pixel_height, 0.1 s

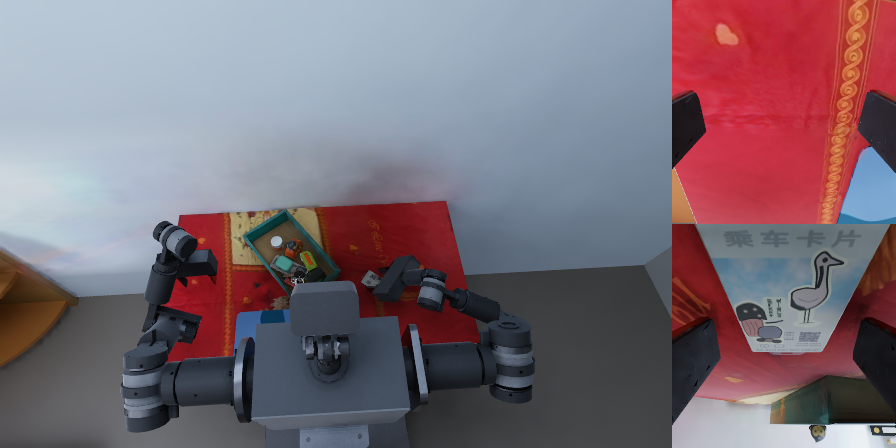R 119 1246 544, -47 82 32, -57 0 -82, 73. L -462 1177 515, 0 100 -2, 100 0 9, 86. Camera 1268, -1 85 53, 100 2 0

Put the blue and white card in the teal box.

R376280022500500500501 L200281091
